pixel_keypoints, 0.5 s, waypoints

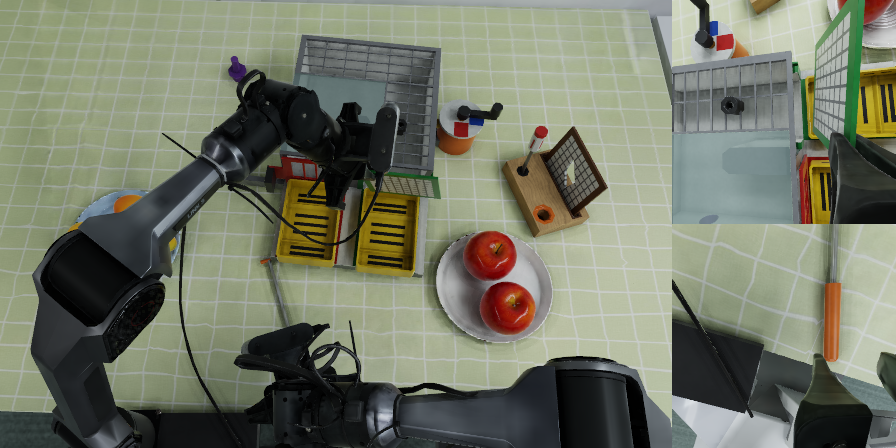R -43 231 739, -6 22 97, 95 -28 12, 43. L 44 -75 778, 48 22 85, -17 97 -16, 4. Camera 850, 0 -38 -92

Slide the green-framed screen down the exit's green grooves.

R468764500449761501489742500 L492365486535413487537393485
